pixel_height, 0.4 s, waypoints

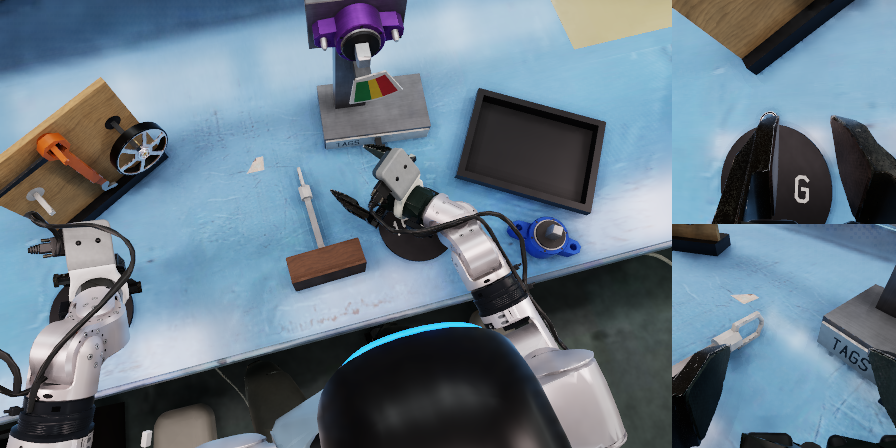R 27 661 276, -79 28 55, 56 -3 83, 82. L -324 630 130, -42 72 55, 91 34 24, 28. Camera 720, 0 96 28, 100 0 0

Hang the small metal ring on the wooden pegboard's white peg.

L066280052491500457501
